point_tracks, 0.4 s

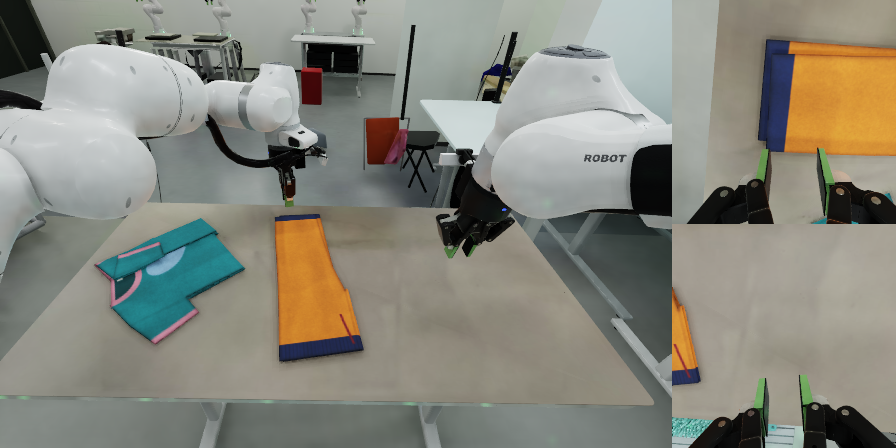R 231 50 591, -6 68 73, 99 -8 15, 33. L -139 -69 892, -1 83 55, 30 53 -79, 39. Camera 578, 3 -79 -61
0: (485.2, 204.4, 0.503)
1: (446.3, 252.1, 0.587)
2: (472.4, 249.6, 0.595)
10: (283.4, 159.5, 0.826)
11: (288.6, 204.8, 0.869)
12: (284.9, 194.9, 0.916)

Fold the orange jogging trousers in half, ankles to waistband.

0: (487.7, 204.2, 0.503)
1: (448.0, 251.8, 0.587)
2: (474.3, 249.3, 0.595)
10: (286.0, 160.6, 0.832)
11: (289.4, 204.9, 0.880)
12: (287.6, 193.9, 0.927)
